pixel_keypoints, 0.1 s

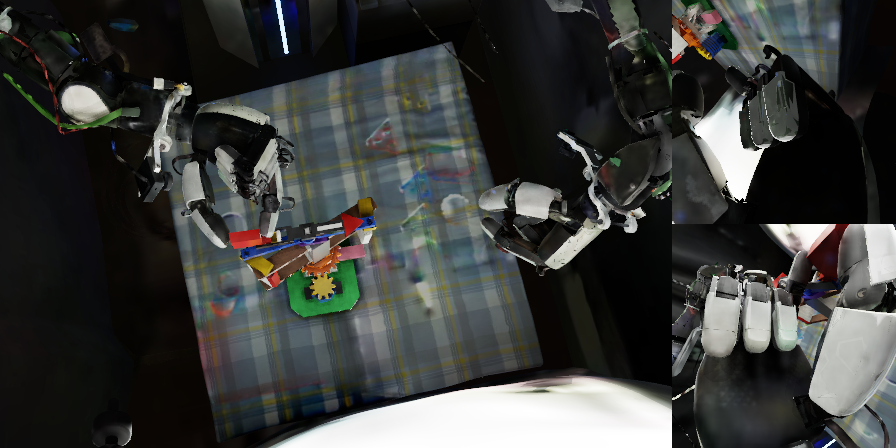R -105 8 846, 18 95 25, -97 21 -10, 32, tips 39 103 72, 40 45 78, 22 77 8, 37 76 -6, 51 75 -20. L 204 -13 980, -98 18 7, 17 65 74, 24, tips 45 -94 67, 42 -43 69, 27 -70 9, 41 -69 -5, 55 -66 -17. Camera 1104, 0 -20 -98

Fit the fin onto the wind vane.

R386357502426504500394515503t500501500i500500500 L741462500652504502651468498t500500500i500500500
